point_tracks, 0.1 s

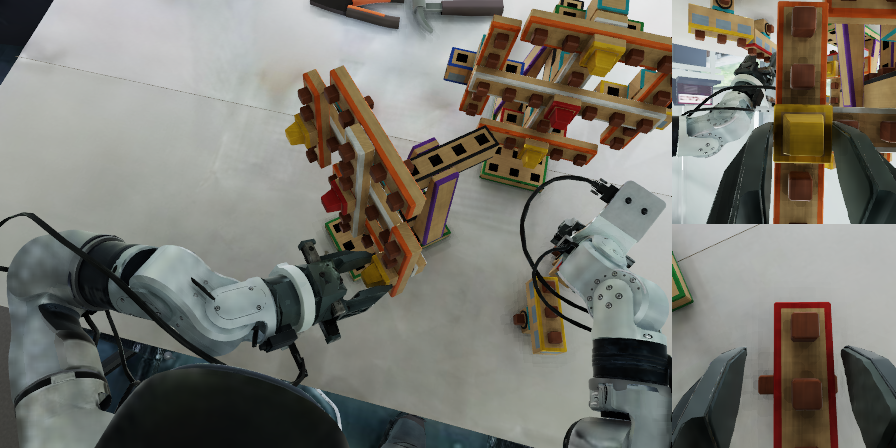R 341 21 663, 44 -15 89, 74 62 -26, 55. L 41 52 514, 79 -16 59, -42 -84 35, 31. Camera 687, 0 -38 -92
0: (592.6, 258.7, 0.557)
1: (566.4, 222.5, 0.673)
2: (615.1, 257.4, 0.654)
10: (275.8, 303.4, 0.443)
11: (364.4, 253.5, 0.523)
12: (386.4, 296.0, 0.506)

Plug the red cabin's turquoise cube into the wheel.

0: (593.6, 257.9, 0.565)
1: (566.5, 223.2, 0.682)
2: (615.3, 258.1, 0.662)
10: (275.8, 303.7, 0.443)
11: (371.0, 266.3, 0.518)
12: (379.7, 283.1, 0.511)
